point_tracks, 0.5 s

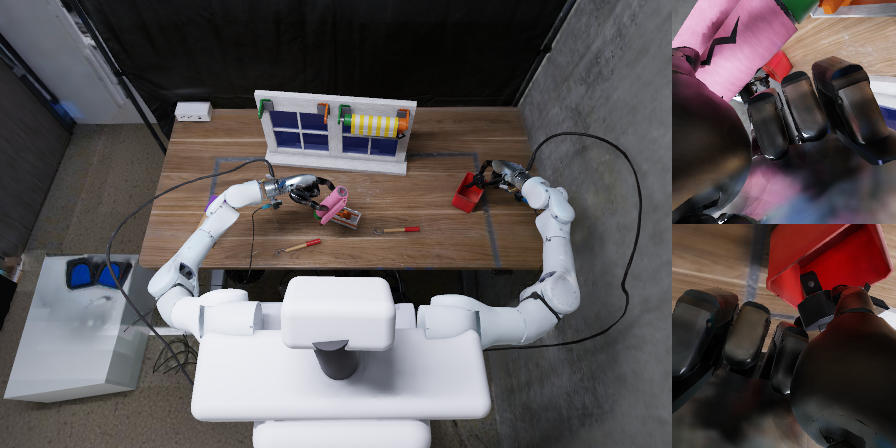R 506 -152 1396, -39 30 87, -31 85 -43, 36, tips -24 -139 245, -24 -187 246, -5 -142 145, 21 -138 143, 37 -147 131. L -20 -66 1263, 77 64 9, 49 -67 56, 40, tips -44 142 232, -45 194 230, -20 155 132, 0 156 130, 15 166 116. Camera 1308, -2 -46 -89
0: (506.9, 165.9, 1.291)
1: (482.1, 174.3, 1.408)
2: (479.6, 187.1, 1.384)
3: (-0.024, -0.139, 0.245)
4: (-0.024, -0.187, 0.246)
5: (-0.005, -0.142, 0.145)
6: (0.021, -0.138, 0.143)
7: (0.037, -0.147, 0.131)
10: (300.2, 178.5, 1.252)
11: (334.3, 197.0, 1.280)
12: (324.8, 209.2, 1.246)
13: (-0.044, 0.142, 0.232)
14: (-0.045, 0.194, 0.230)
15: (-0.020, 0.155, 0.132)
16: (0.000, 0.156, 0.130)
17: (0.015, 0.166, 0.116)

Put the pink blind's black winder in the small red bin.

0: (504.5, 168.8, 1.310)
1: (479.6, 179.3, 1.422)
2: (478.2, 186.7, 1.408)
4: (-0.024, -0.188, 0.246)
10: (300.2, 178.5, 1.252)
11: (332.4, 199.5, 1.273)
12: (326.8, 206.7, 1.253)
